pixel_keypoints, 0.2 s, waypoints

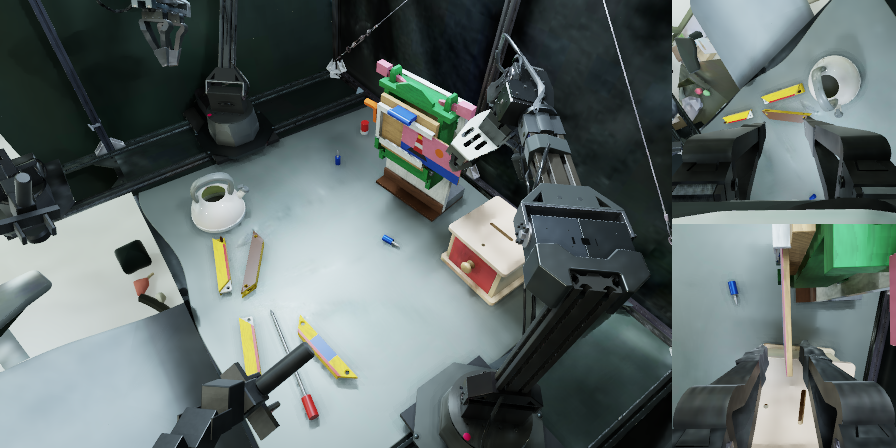R 232 -116 832, -16 44 89, 76 -52 39, 22. L -315 -307 831, -8 93 36, 13 -34 93, 30. Camera 794, -1 -65 -76

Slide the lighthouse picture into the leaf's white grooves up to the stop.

R656343488618415488635398491 L330151500340256503326256497
